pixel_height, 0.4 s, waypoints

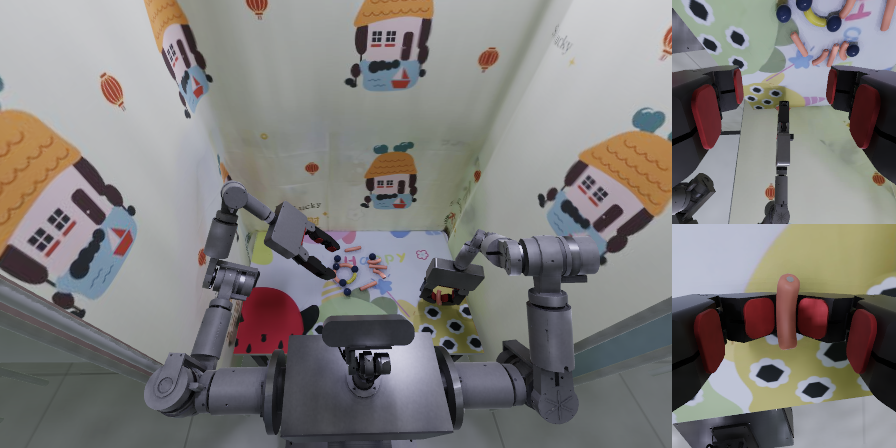R 428 1122 518, 0 100 1, 98 0 -22, 2. L -16 907 581, 67 74 -8, 16 -3 99, 106. Camera 1162, 0 76 65, 100 0 0

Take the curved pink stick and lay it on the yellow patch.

R435303026499500500498 L333262252499501499499
